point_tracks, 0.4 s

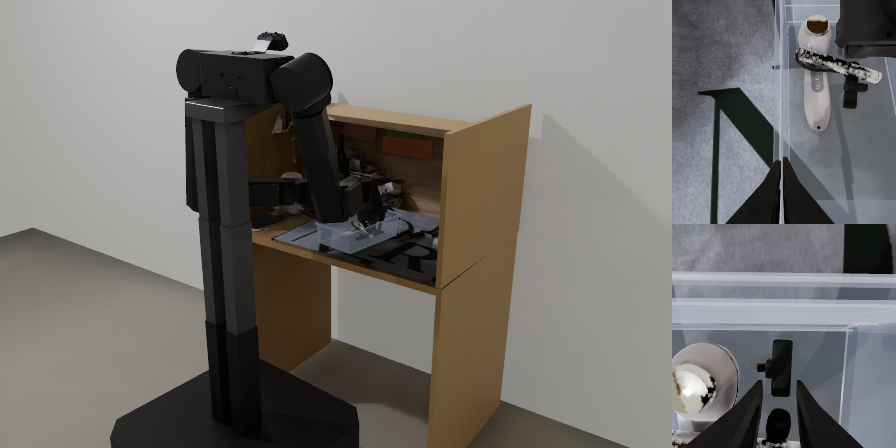R 131 24 2195, 20 83 52, 72 23 -66, 26. L -36 -13 2140, 43 59 69, 72 24 -65, 1. Base. Camera 795, 0 -94 -34
0: (368.2, 201.1, 2.133)
1: (369.4, 229.3, 2.210)
2: (379.6, 232.5, 2.180)
10: (308.5, 198.1, 2.057)
11: (327.3, 221.0, 2.133)
12: (322.8, 219.4, 2.146)
base: (0.000, 0.000, 0.000)

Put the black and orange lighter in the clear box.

0: (369.8, 181.6, 2.108)
1: (370.7, 208.2, 2.198)
2: (384.4, 212.7, 2.158)
10: (308.5, 198.1, 2.057)
11: (327.2, 220.9, 2.133)
12: (323.0, 219.5, 2.146)
